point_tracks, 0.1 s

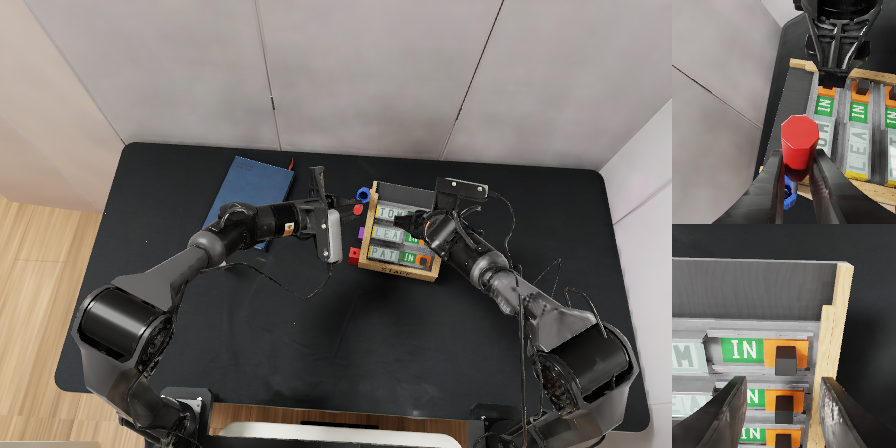R 195 1 947, 9 -8 99, 98 18 -7, 40. L 34 -29 874, 85 -15 50, 8 98 16, 14. Camera 1012, 1 -41 -91
0: (440.9, 230.1, 0.828)
1: (418.4, 221.8, 0.950)
2: (448.0, 227.1, 0.945)
10: (296.4, 217.3, 0.814)
11: (355.0, 217.2, 0.877)
12: (353.7, 199.3, 0.872)

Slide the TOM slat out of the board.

0: (440.9, 230.2, 0.828)
1: (418.2, 221.8, 0.949)
2: (448.2, 227.2, 0.945)
10: (295.7, 215.1, 0.811)
11: (354.6, 210.7, 0.872)
12: (353.7, 200.0, 0.868)
